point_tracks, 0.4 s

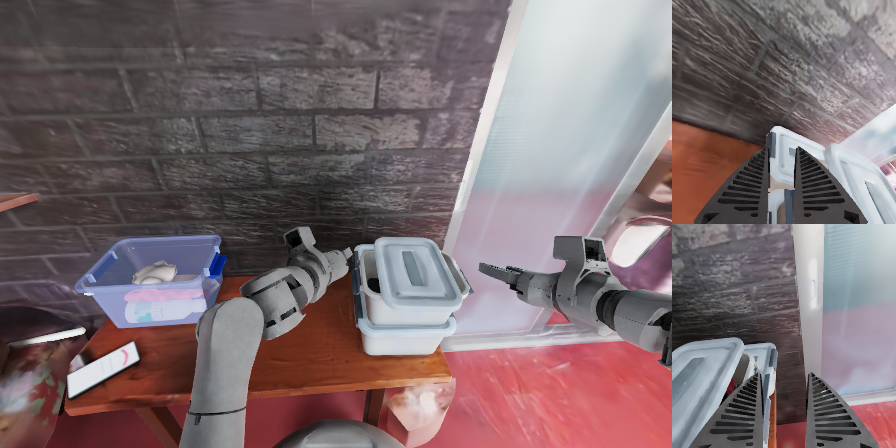R 369 104 618, -9 -6 99, 99 13 10, 59. L 14 80 707, 32 -9 94, 84 -44 -32, 34. Base. Camera 703, 1 -84 -54
0: (542.3, 283.9, 0.499)
1: (481.5, 267.6, 0.614)
2: (513.5, 271.3, 0.622)
10: (324.8, 265.3, 0.593)
11: (350.0, 250.4, 0.698)
12: (332.6, 258.6, 0.715)
base: (0.000, 0.000, 0.000)

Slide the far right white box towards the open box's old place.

0: (544.9, 286.4, 0.497)
1: (482.9, 269.7, 0.613)
2: (515.7, 273.5, 0.621)
10: (319.0, 269.7, 0.700)
11: (350.2, 252.4, 0.784)
12: (336.4, 266.4, 0.816)
